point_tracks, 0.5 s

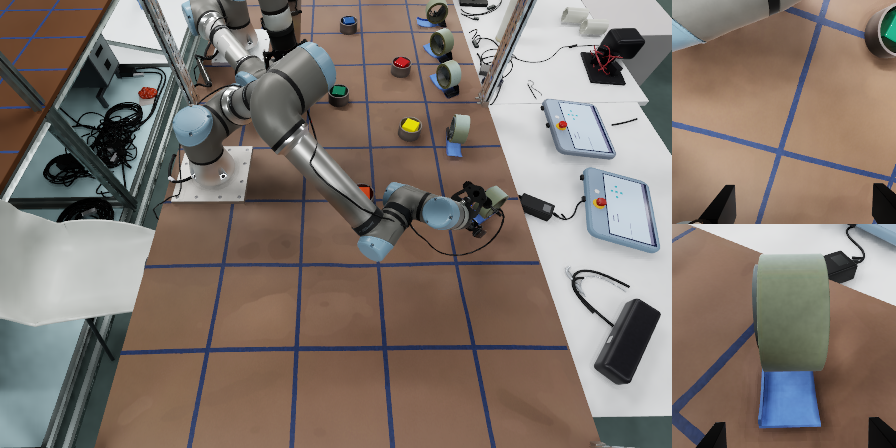R 409 -18 1079, 54 3 84, 59 70 -41, 88. L -137 -468 1121, 12 51 85, 95 -32 5, 88. Camera 989, -1 -50 -86
0: (458.8, 216.4, 0.978)
1: (455.8, 206.3, 1.100)
2: (481.8, 230.8, 1.057)
10: (283.8, 42.4, 1.019)
11: (309.2, 73.0, 1.124)
12: (277.0, 83.0, 1.118)

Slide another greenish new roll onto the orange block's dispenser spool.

done
